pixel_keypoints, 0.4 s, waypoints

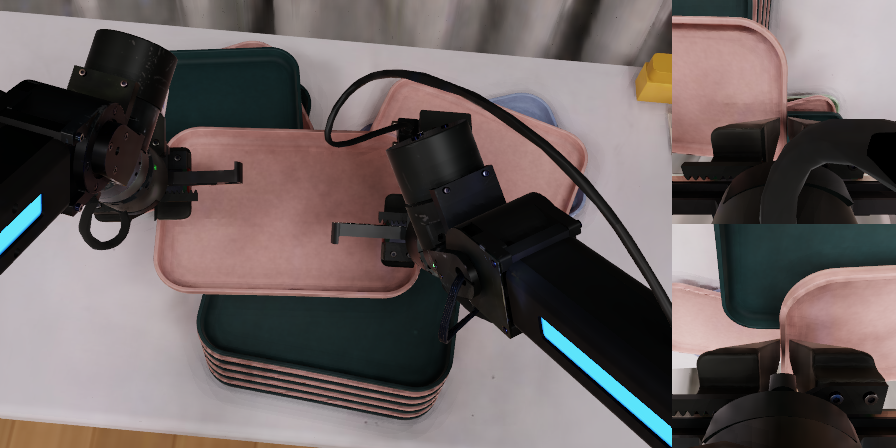R 73 5 824, -12 -8 99, -99 -6 -12, 6. L -158 -24 829, 7 13 99, -100 3 7, 6. Camera 898, 3 -44 -90

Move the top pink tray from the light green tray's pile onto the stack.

R646681470634636474612628477 L334499499364522499386526498
